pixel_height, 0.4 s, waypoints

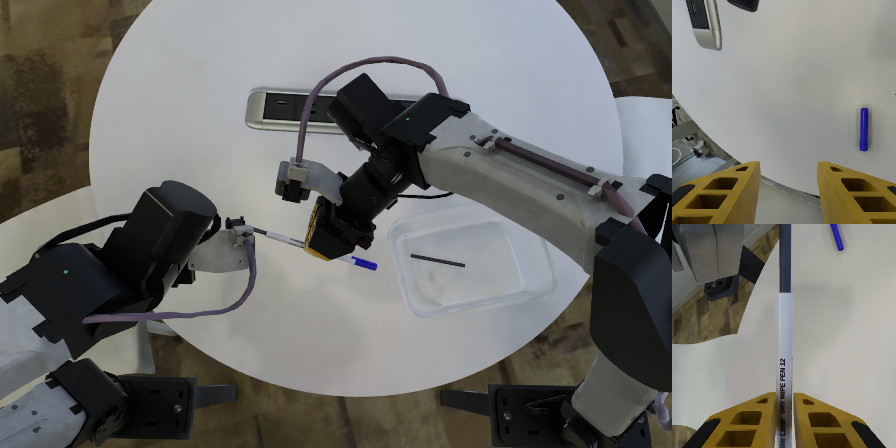R -30 599 171, -63 67 -40, 2 52 85, 8. L -198 594 197, -3 80 60, -4 60 -80, 32. Camera 710, 0 95 31, 100 0 0

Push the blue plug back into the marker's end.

R320239115503521530492 L177237081455510500501
